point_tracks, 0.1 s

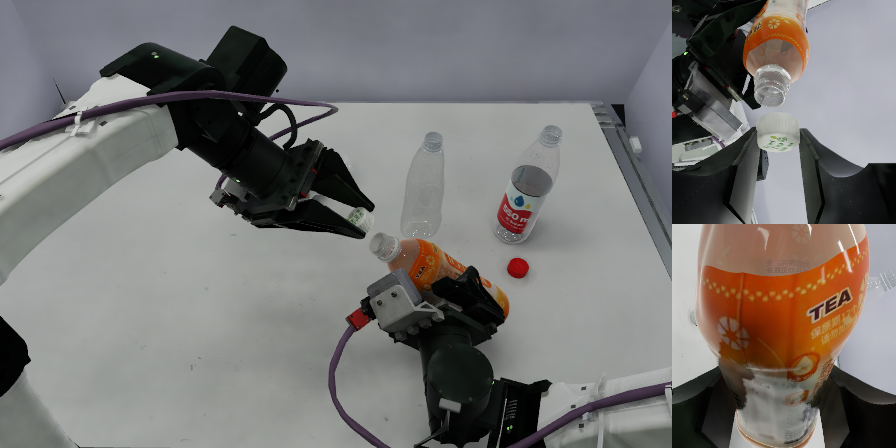R 144 76 659, -2 -75 66, 67 -50 -55, 53. L 19 -6 569, 69 52 50, 37 -85 37, 29. Camera 709, 0 -63 -78
0: (468.4, 373.6, 0.579)
1: (428.4, 296.4, 0.679)
2: (474.4, 271.1, 0.639)
10: (269.6, 153.9, 0.509)
11: (361.0, 199.3, 0.579)
12: (344.8, 237.9, 0.560)

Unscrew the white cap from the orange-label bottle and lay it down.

0: (470.1, 372.6, 0.582)
1: (442.6, 288.9, 0.670)
2: (463.7, 277.9, 0.652)
10: (269.3, 151.1, 0.518)
11: (353.3, 208.3, 0.583)
12: (346.9, 223.5, 0.575)
